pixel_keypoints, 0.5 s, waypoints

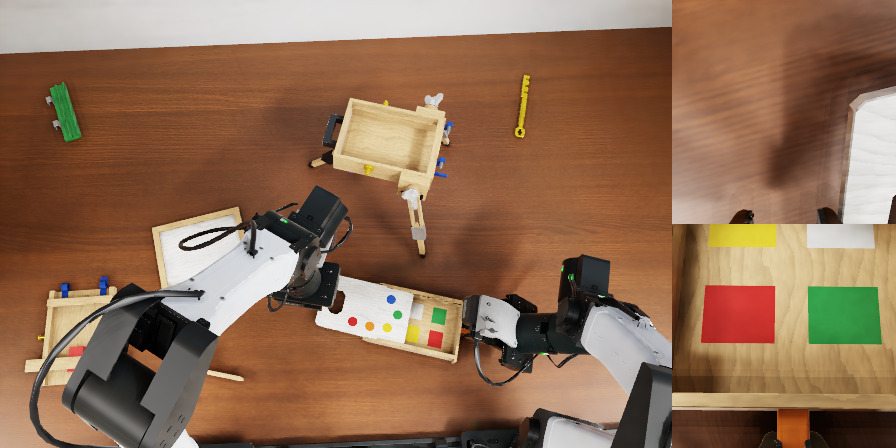R 215 171 875, -64 15 76, 22 -91 36, 9. L -40 114 890, 11 38 92, 97 14 -18, 21. Camera 896, 0 -37 -93

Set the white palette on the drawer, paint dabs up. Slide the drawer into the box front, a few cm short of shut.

R702662501633672502634653498 L472576498498614498470607499
